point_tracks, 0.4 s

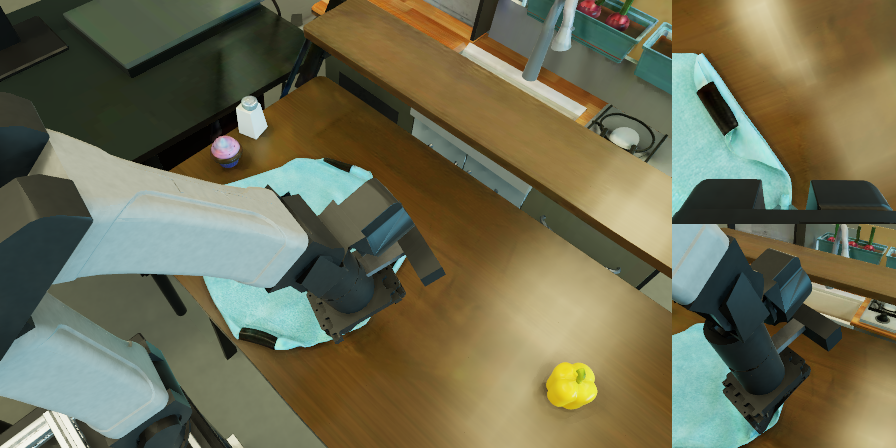R 9 130 639, 35 39 85, 40 76 -51, 6. Camera 619, 0 -55 -83
0: (305.8, 301.2, 0.537)
1: (339.1, 317.1, 0.646)
2: (347.3, 334.4, 0.633)

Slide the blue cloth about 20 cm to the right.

0: (312.4, 305.8, 0.529)
1: (345.4, 322.0, 0.637)
2: (352.1, 335.7, 0.627)
